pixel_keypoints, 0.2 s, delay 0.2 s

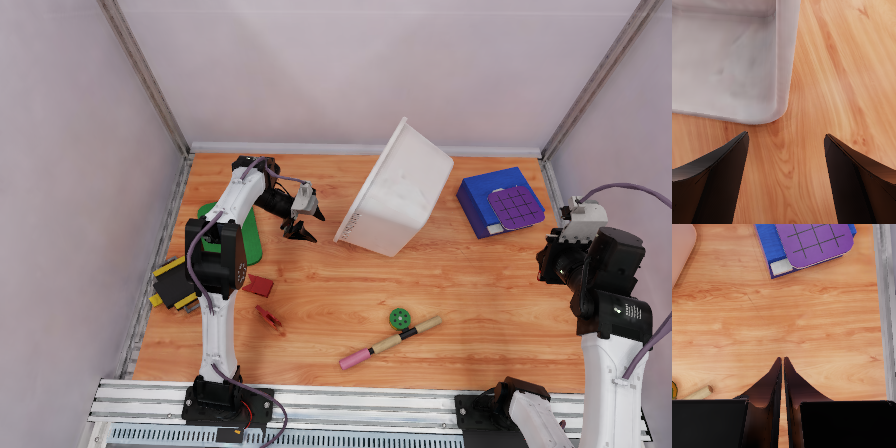R 415 64 781, 6 -41 91, 100 5 -4, 0. L -48 10 990, 87 42 27, -29 87 -40, 60. Camera 970, -1 -51 -86

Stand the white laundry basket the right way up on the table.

R734597500699547500710548500 L444479499482528488492483490
